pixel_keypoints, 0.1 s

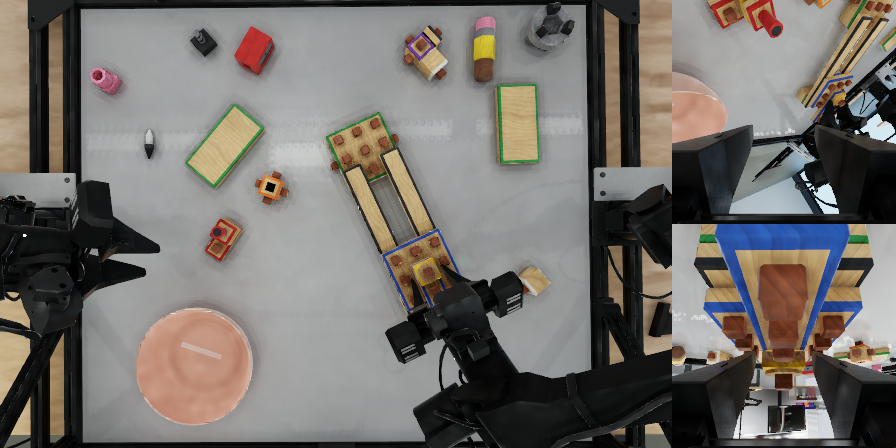R 137 80 626, -31 -64 71, -90 43 -1, 44. L -233 43 519, 73 12 67, 58 -64 -51, 45. Camera 716, -1 -1 -100

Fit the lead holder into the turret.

R643697485618575487576606486 L180534469316514474296566481
